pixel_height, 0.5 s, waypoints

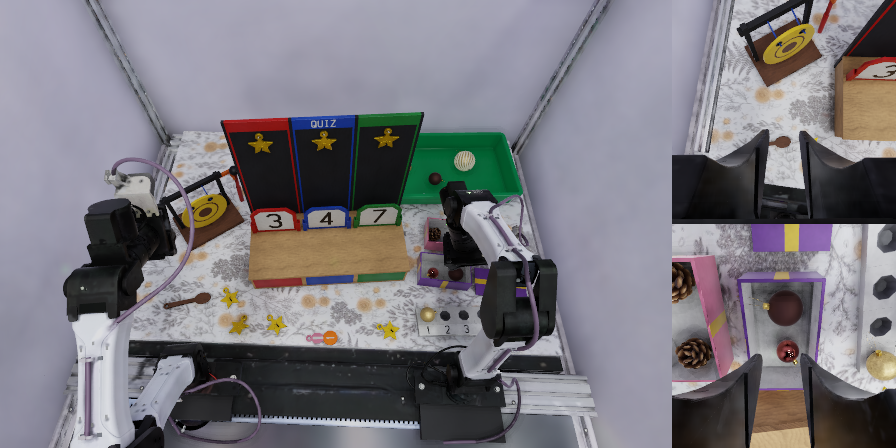R 305 906 429, 37 93 -5, -13 0 -99, 36. L -344 696 387, -9 58 81, 99 1 10, 28. Camera 999, 0 86 51, 100 -1 0

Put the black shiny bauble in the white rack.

R444262087501499508501 L163234304500501500501
